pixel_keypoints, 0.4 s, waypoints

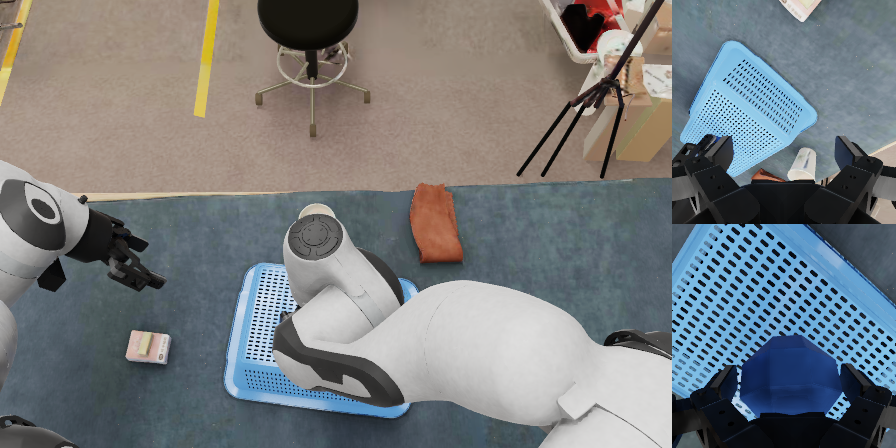R -23 160 1040, 1 44 90, -85 47 -22, 85. L -297 64 973, 51 38 77, -50 -60 62, 85. Camera 1137, -1 -44 -90

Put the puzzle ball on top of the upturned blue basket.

R487583444517598451460648449 L255519500306531499326590502
